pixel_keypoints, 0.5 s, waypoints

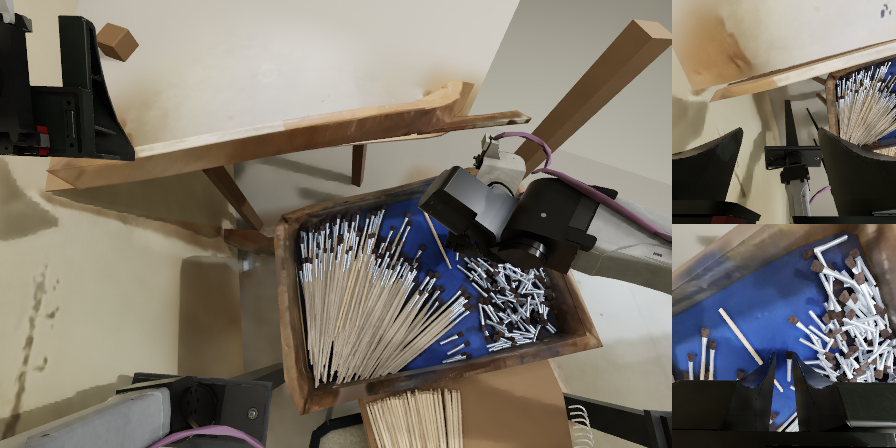R 217 18 564, 16 -18 97, 97 22 -12, 19. L -249 -78 311, 7 -14 99, 100 6 -6, 87. Camera 577, -3 -34 -94

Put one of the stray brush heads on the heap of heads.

R640546516608517514634525513 L108350499298384499194377499
